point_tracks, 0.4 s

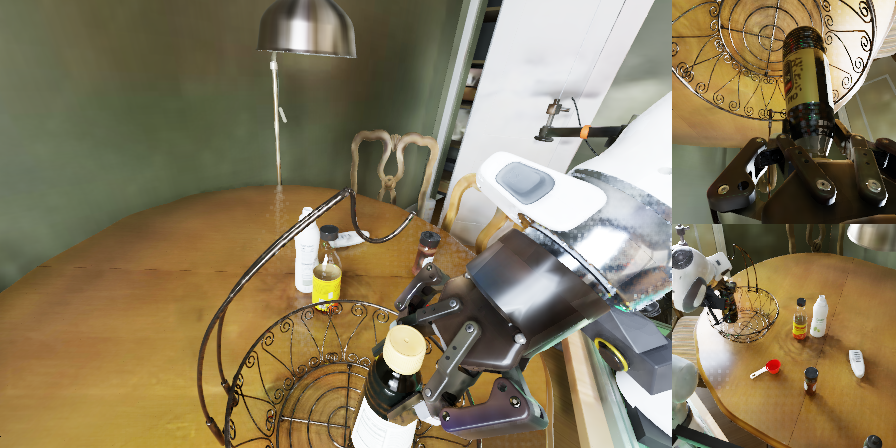R 52 141 246, -66 68 31, 11 50 -86, 51. Camera 461, 6 -87 -50
0: (506.0, 300.3, 0.208)
1: (382.7, 344.4, 0.276)
2: (406.2, 423.7, 0.215)

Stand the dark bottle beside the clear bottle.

0: (527.8, 212.3, 0.230)
1: (415.2, 282.9, 0.286)
2: (424.9, 305.2, 0.259)
